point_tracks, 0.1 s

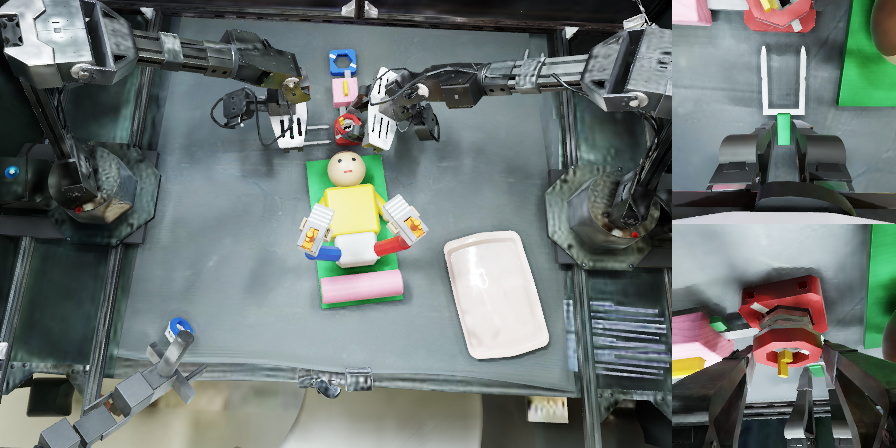R 28 -195 958, -52 15 84, -17 95 -27, 43. L -84 -175 971, -8 28 96, 12 95 -27, 13. Camera 909, 1 -28 -96
0: (388.0, 102.0, 0.857)
1: (353.0, 109.4, 0.967)
2: (347.6, 138.5, 0.950)
10: (293.1, 103.9, 0.856)
11: (294.2, 142.9, 0.966)
12: (292.5, 127.7, 0.975)

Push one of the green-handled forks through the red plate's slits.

0: (387.4, 101.2, 0.855)
1: (353.8, 120.2, 0.962)
2: (351.9, 129.2, 0.956)
10: (293.5, 103.4, 0.854)
11: (294.3, 139.4, 0.966)
12: (293.3, 130.2, 0.972)
